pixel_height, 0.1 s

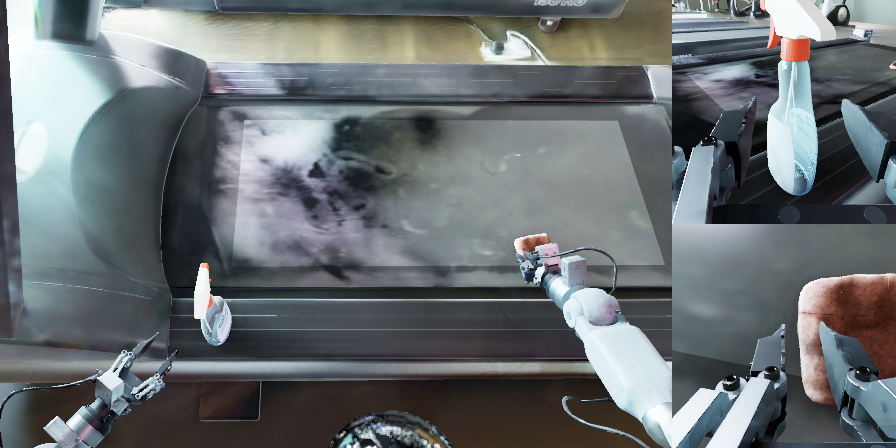R 497 1256 600, -16 65 75, 98 0 21, 21. L -326 1092 314, 59 6 81, 81 0 -59, 54. Camera 1280, 2 88 48, 100 -2 0

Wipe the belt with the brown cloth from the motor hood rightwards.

R525251046501500500522 L165345188500500500501
